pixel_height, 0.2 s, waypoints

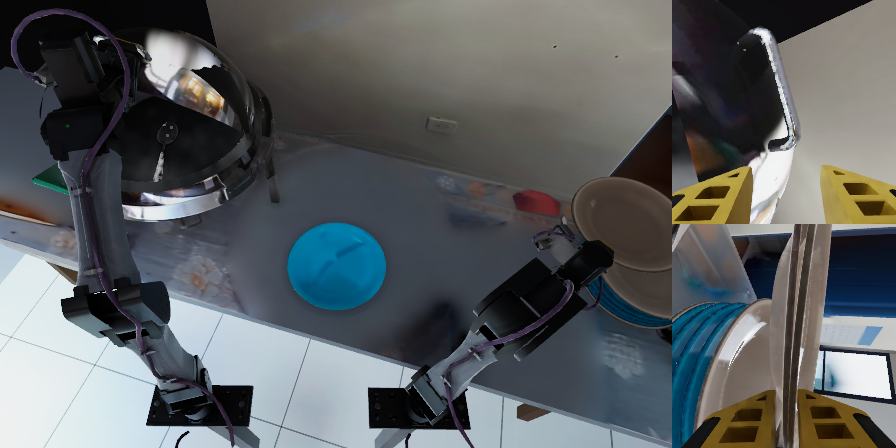R 607 775 465, 77 21 61, 17 -98 13, 7. L -364 435 637, -13 22 97, 35 -90 26, 34. Camera 941, 2 83 56, 100 -2 0

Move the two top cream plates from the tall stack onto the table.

R557216171497464501493 L134096457481519539501
